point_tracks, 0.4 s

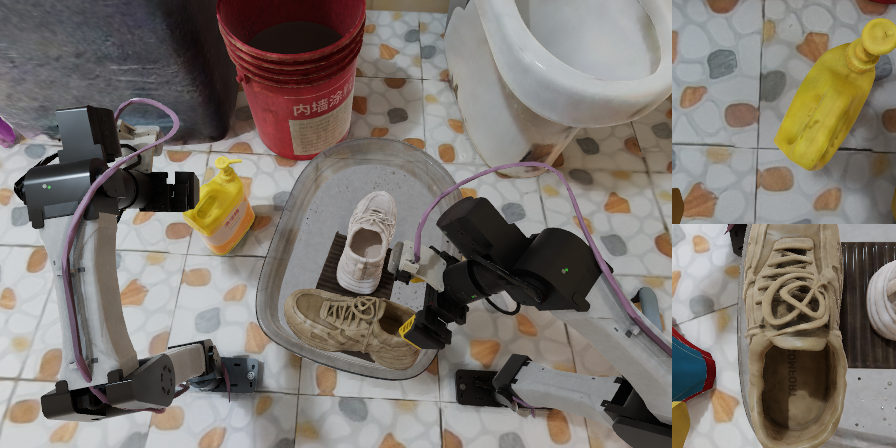R 119 125 629, -58 41 70, 26 -72 64, 93. L -304 -59 684, -1 -8 100, 100 1 1, 94. Camera 922, 1 -42 -91
0: (474.0, 279.0, 0.544)
1: (406.4, 335.5, 0.592)
2: (416.1, 274.2, 0.665)
10: (123.0, 189.4, 0.565)
11: (192.8, 190.1, 0.685)
12: (126.0, 189.1, 0.684)

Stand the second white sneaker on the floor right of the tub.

0: (431.3, 289.6, 0.594)
1: (379.2, 345.5, 0.645)
2: (390.5, 287.2, 0.718)
10: (123.0, 189.4, 0.565)
11: (192.8, 190.2, 0.685)
12: (126.0, 189.1, 0.683)
